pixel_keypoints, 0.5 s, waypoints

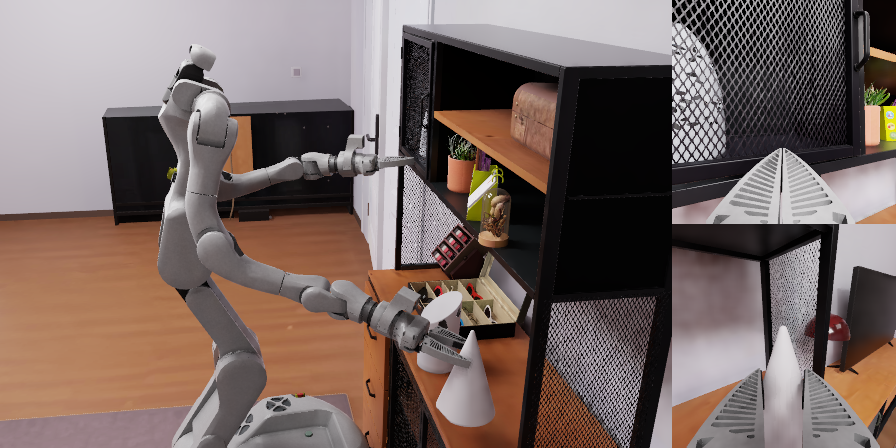R 304 302 1528, 86 35 -37, -48 31 -82, 53. L 241 -205 2160, 96 -2 -28, -26 33 -91, 0. Base. Camera 1039, 0 -94 -34

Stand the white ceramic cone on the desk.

R590688499639719483633728506 L538408500573407500574405500 B500500500
